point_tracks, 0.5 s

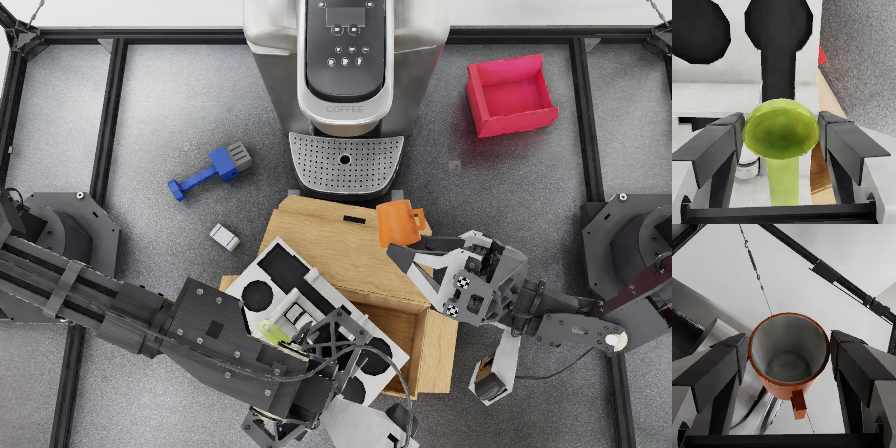R 75 26 565, -88 -35 31, -40 21 -89, 45. L -18 178 605, 11 27 96, -64 76 -14, 41. Camera 815, -2 -27 -96
0: (514.3, 291.7, 0.528)
1: (413.3, 241.0, 0.594)
2: (396.5, 256.2, 0.536)
10: (302.4, 378.2, 0.491)
11: (303.8, 397.8, 0.601)
12: (337.1, 356.3, 0.610)

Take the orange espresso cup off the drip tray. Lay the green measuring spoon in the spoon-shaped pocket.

0: (516.5, 290.8, 0.525)
1: (415.3, 233.9, 0.581)
2: (398.0, 259.5, 0.541)
10: (323.7, 396.9, 0.485)
11: (325.2, 410.3, 0.596)
12: (354.0, 376.2, 0.602)
